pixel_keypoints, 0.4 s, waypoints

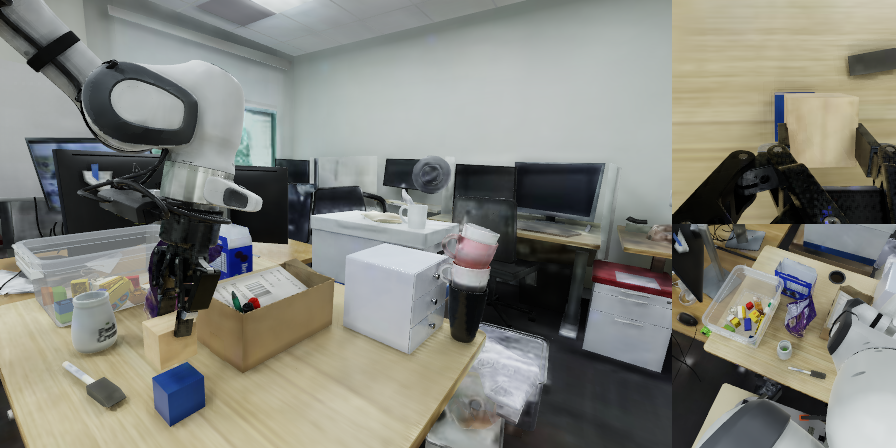R -226 136 455, -19 98 4, -77 -17 62, 51. Camera 360, 3 -98 -19

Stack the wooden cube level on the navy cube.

R359520499351652523340641469
